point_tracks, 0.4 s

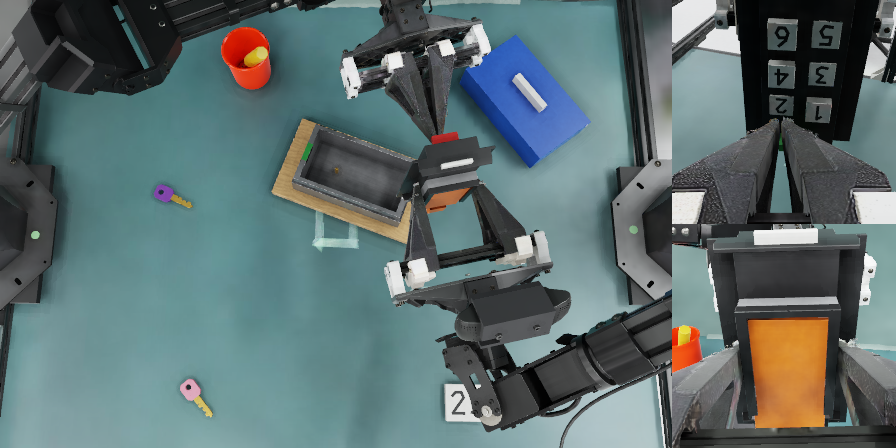R 107 -33 579, -21 -96 20, 98 -20 5, 48. L 103 -97 614, 27 96 -8, -96 27 -8, 0. Camera 769, -1 -21 -98
0: (476.4, 310.7, 0.556)
1: (411.8, 197.2, 0.577)
2: (478.6, 183.4, 0.581)
10: (402.0, 23.4, 0.624)
11: (425.3, 132.9, 0.613)
12: (443.5, 128.1, 0.614)

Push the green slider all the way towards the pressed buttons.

0: (476.5, 310.9, 0.556)
1: (433.1, 193.0, 0.578)
2: (457.7, 187.9, 0.580)
10: (397.5, 48.2, 0.676)
11: (412.2, 147.9, 0.654)
12: (429.7, 144.6, 0.655)
